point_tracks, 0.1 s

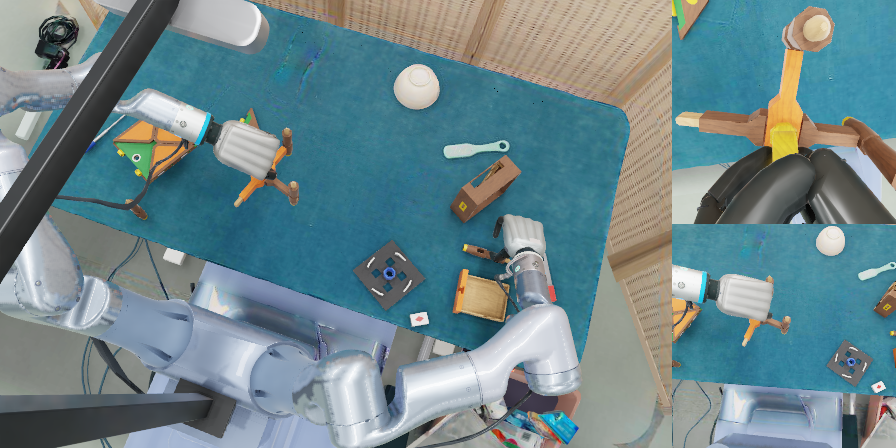R 345 45 1170, -50 17 85, 25 -91 33, 33, tips -22 89 120, -41 115 146, -39 76 93, -50 75 74, -64 75 60. L -145 -113 1043, 1 28 96, 88 45 -15, 15, tips 9 97 115, 33 108 146, 30 72 85, 43 79 70, 57 75 56. Camera 1224, 0 -30 -95
0: (539.9, 236.1, 1.068)
1: (492.8, 256.0, 1.161)
2: (496.5, 233.3, 1.179)
3: (-0.022, 0.089, 0.120)
4: (-0.041, 0.115, 0.146)
5: (-0.039, 0.076, 0.093)
6: (-0.050, 0.075, 0.074)
7: (-0.064, 0.075, 0.060)
10: (251.3, 139.1, 0.928)
11: (269.2, 169.9, 1.041)
12: (253.7, 162.0, 1.046)
13: (0.009, 0.097, 0.115)
14: (0.033, 0.108, 0.146)
15: (0.030, 0.072, 0.085)
16: (0.043, 0.079, 0.070)
17: (0.057, 0.075, 0.056)

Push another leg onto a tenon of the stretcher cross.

0: (540.5, 240.7, 1.080)
1: (496.6, 260.9, 1.177)
2: (501.5, 236.5, 1.195)
3: (-0.022, 0.089, 0.119)
10: (251.3, 139.1, 0.928)
11: (265.9, 168.1, 1.042)
12: (257.0, 163.6, 1.045)
13: (0.009, 0.096, 0.116)
14: (0.033, 0.107, 0.146)
